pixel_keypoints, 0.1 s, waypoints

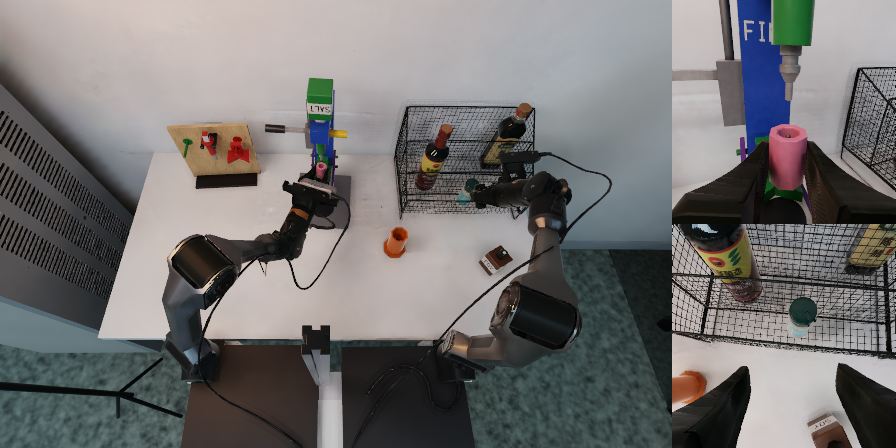R 369 -72 880, -8 -6 100, 99 -11 7, 64. L -38 -133 919, 34 -82 47, 94 31 -14, 24. Camera 965, 2 -46 -89

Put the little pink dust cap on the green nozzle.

R678454500633459499667454500 L467476494490420493479416491
